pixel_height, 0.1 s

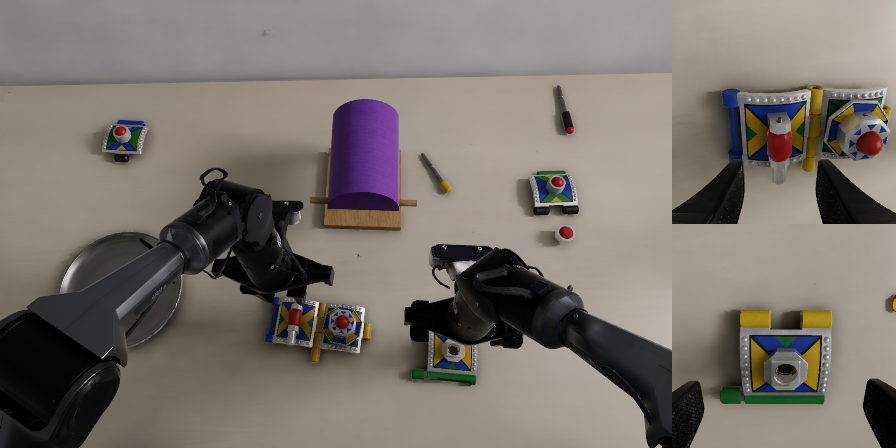R 152 789 198, 0 100 0, 100 0 -9, 93. L -93 771 253, 15 98 -13, 98 -17 -14, 41. Camera 872, -2 90 43, 100 3 0

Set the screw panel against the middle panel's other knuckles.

R459332081499501499501 L286294101500500500502
